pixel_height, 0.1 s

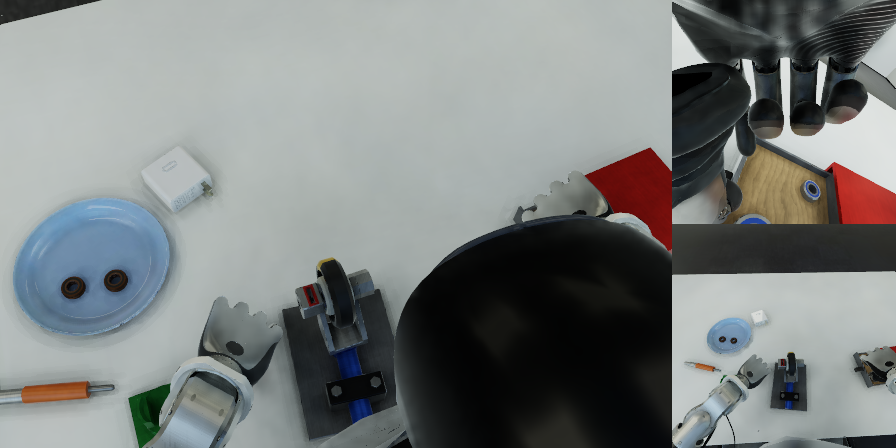R 240 652 354, 23 97 10, 43 -1 -90, 23, tips -5 -72 135, -6 -109 133, 5 -76 88, 19 -80 85, 30 -85 75. L -91 690 236, -13 99 4, 37 1 93, 31, tips -3 75 135, -5 119 134, 7 79 84, 22 81 85, 36 82 77. Camera 714, 0 86 50, 100 0 0

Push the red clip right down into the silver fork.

R559245062500500500505t500499500i500501500l500500500 L250365016500500499505t500500500i500500500r500500500
